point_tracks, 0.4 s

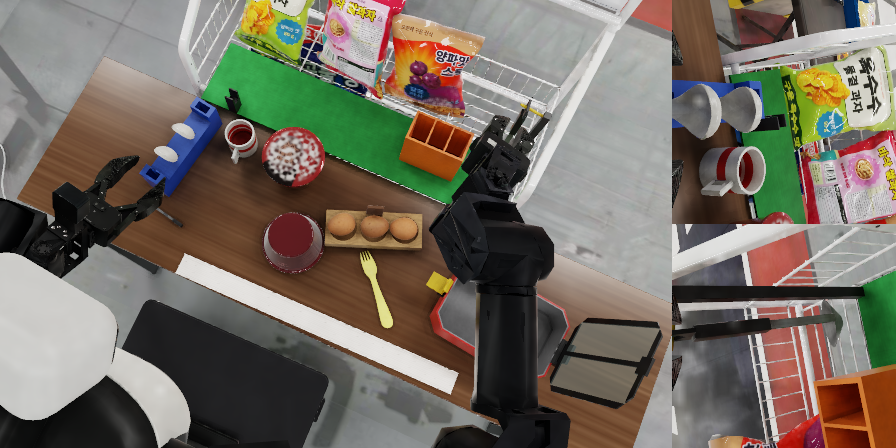R 290 -158 1041, 40 -51 76, -82 -57 5, 20. L -337 -99 1157, 47 -64 60, 83 56 -6, 59. Camera 1249, 0 -24 -97
0: (498.6, 159.1, 0.950)
1: (523.7, 134.5, 1.040)
2: (503.0, 120.7, 1.042)
10: (105.1, 211.4, 1.085)
11: (168.6, 181.8, 1.155)
12: (133.1, 157.7, 1.160)

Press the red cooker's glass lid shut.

0: (500.3, 163.9, 0.900)
1: (526.7, 137.5, 0.991)
2: (504.5, 122.9, 0.993)
10: (104.7, 210.7, 1.086)
11: (167.8, 180.5, 1.156)
12: (131.6, 156.6, 1.160)
